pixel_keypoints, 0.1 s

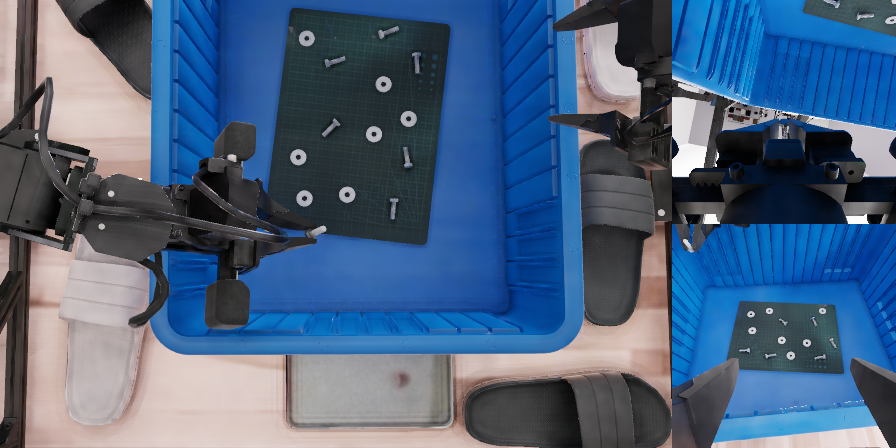R 205 -135 575, -73 -1 69, 7 -100 6, 80. L -31 10 628, 91 11 41, 1 -97 24, 10. Camera 861, -2 -6 -100

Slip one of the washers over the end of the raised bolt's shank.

R849235512707355521710193518 L345495500468499498468529502
